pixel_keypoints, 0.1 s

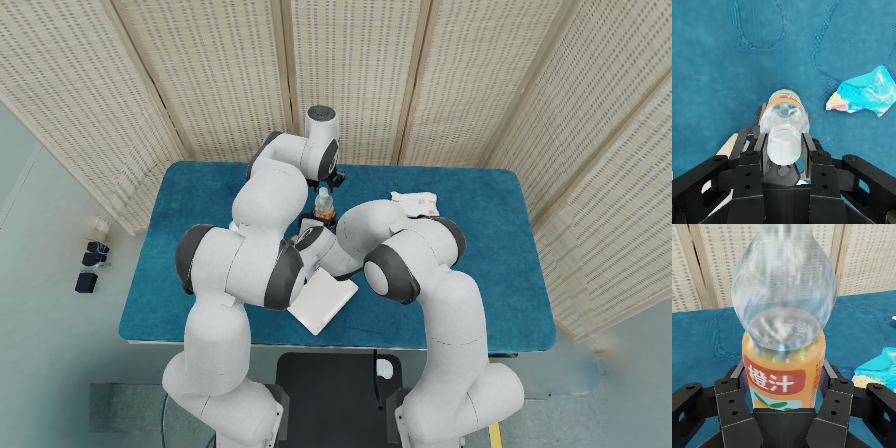R -41 -34 1345, 22 -56 80, 97 21 -12, 57. L -39 -111 1225, -1 48 88, 100 4 -1, 29. Camera 1228, 1 -50 -87

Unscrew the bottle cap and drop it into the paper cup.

R480515500484484499494487502 L488415503491448504486451500
